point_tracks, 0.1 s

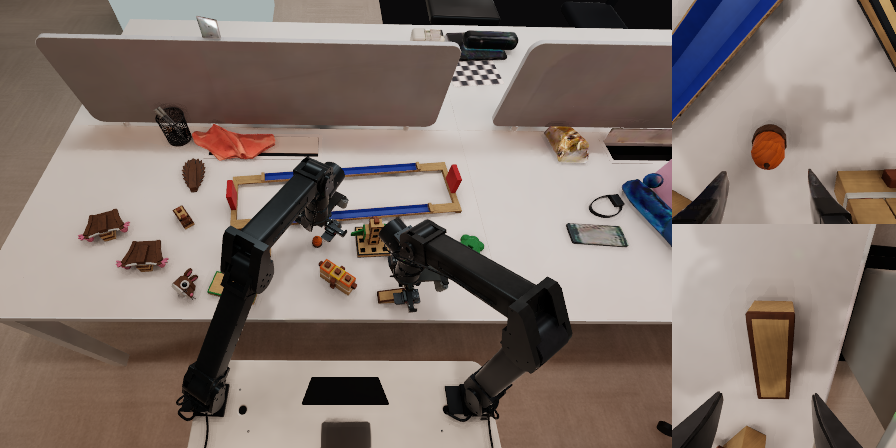R 160 163 905, -3 53 85, 6 85 -53, 53. L -52 27 988, -3 53 85, 83 49 -28, 51. Camera 915, 2 -53 -85
0: (408.7, 267.9, 0.803)
1: (396.8, 274.9, 0.924)
2: (401.2, 301.9, 0.886)
10: (316.3, 209.1, 0.886)
11: (327.7, 240.2, 0.978)
12: (306.8, 227.5, 0.998)

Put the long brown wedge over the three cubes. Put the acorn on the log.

0: (408.7, 268.0, 0.803)
1: (396.9, 274.8, 0.924)
2: (401.3, 302.3, 0.885)
10: (316.3, 209.1, 0.886)
11: (327.6, 240.2, 0.978)
12: (306.9, 227.6, 0.998)
